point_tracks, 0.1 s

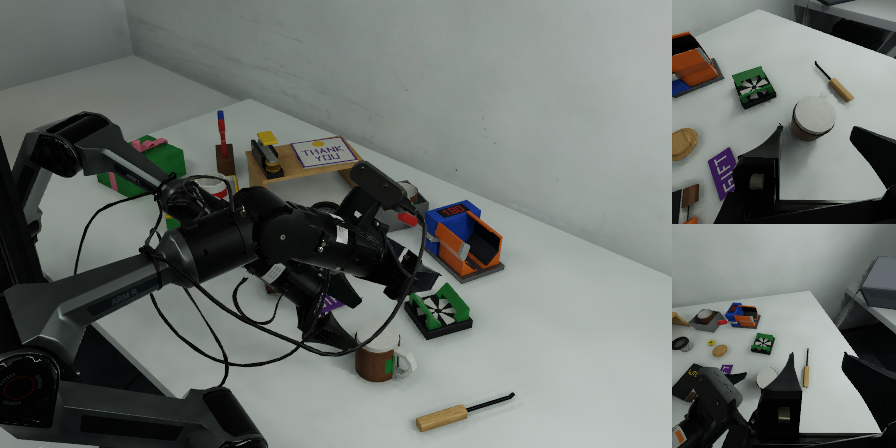R 89 49 796, 71 23 66, 53 45 -72, 62. L 21 142 980, 74 60 30, -10 55 -83, 87. Camera 738, -1 -84 -54
0: (339.3, 243.2, 0.716)
1: (390.1, 248.4, 0.826)
2: (432.0, 282.2, 0.766)
10: (288.2, 273.7, 0.944)
11: (347.0, 346.1, 0.936)
12: (353.4, 297.3, 1.024)

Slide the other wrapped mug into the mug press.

0: (339.1, 243.1, 0.716)
1: (389.8, 248.0, 0.826)
2: (432.1, 282.2, 0.766)
10: (289.4, 271.6, 0.937)
11: (349.6, 344.0, 0.926)
12: (356.9, 294.8, 1.015)
